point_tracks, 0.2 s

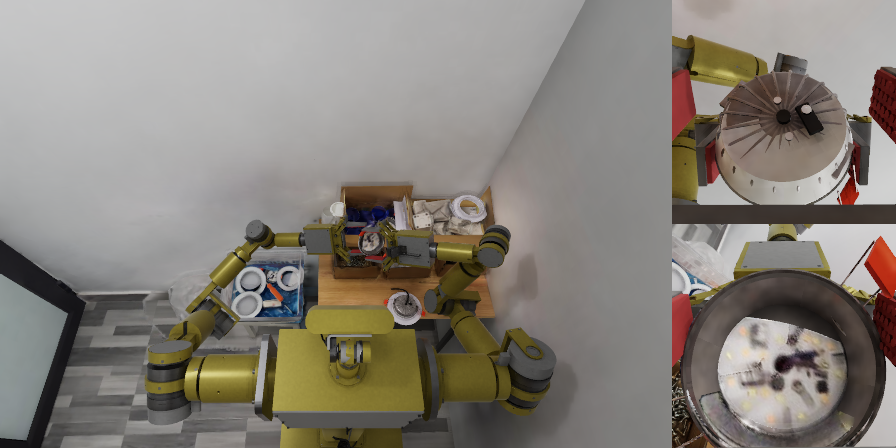R 87 58 1079, -83 -5 55, -13 -95 -28, 79. L 96 45 1122, 94 -3 -33, -13 -95 -29, 81. Camera 1258, 0 -56 -83
0: (403.7, 247.3, 1.013)
1: (367.4, 259.3, 1.093)
2: (363.9, 227.8, 1.065)
10: (330.5, 239.1, 1.162)
11: (365.5, 223.0, 1.108)
12: (368.9, 253.7, 1.137)

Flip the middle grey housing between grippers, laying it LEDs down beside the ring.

0: (403.7, 247.3, 1.013)
1: (367.3, 258.1, 1.092)
2: (364.0, 229.0, 1.066)
10: (334.3, 239.5, 1.145)
11: (369.8, 222.7, 1.089)
12: (373.4, 254.7, 1.119)
